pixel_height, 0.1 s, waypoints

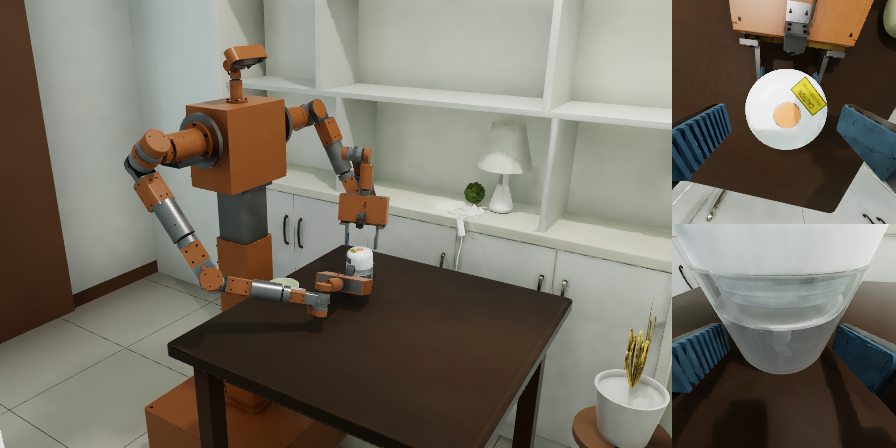R 66 864 1823, 36 34 87, 92 1 -38, 88. L 83 742 1850, -7 98 -20, -96 -1 27, 88. Camera 890, 0 34 94, 100 0 0

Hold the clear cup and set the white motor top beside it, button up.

R357280026500500501484 L361244146500499499500
